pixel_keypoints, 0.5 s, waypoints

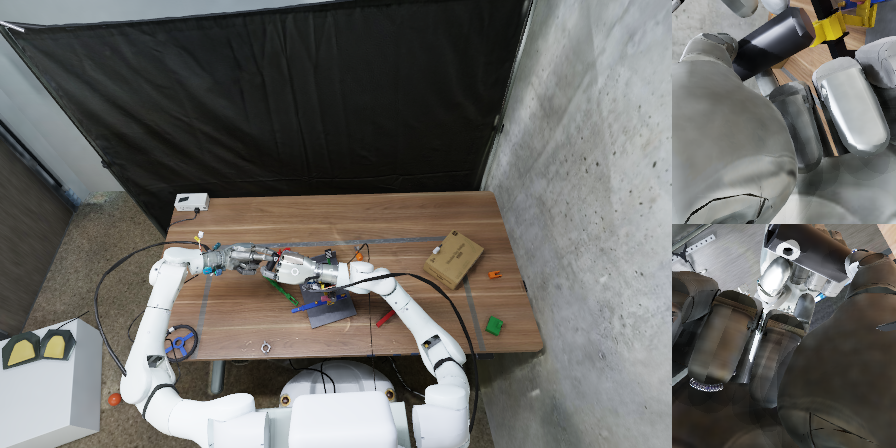R -197 141 1194, -59 -14 80, 73 33 59, 37, tips -44 -142 232, -41 -188 234, -13 -144 130, 6 -146 130, 25 -150 123. L -198 108 1210, 95 26 -17, 18 -2 98, 21, tips -34 147 234, -35 177 234, -12 143 138, 9 144 134, 28 149 125. Camera 1391, -2 -56 -83

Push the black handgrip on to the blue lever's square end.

R452579516426561513443569517t500500500i500501500 L404536500439550491437551509t500500500i500500500r500500500l500500500
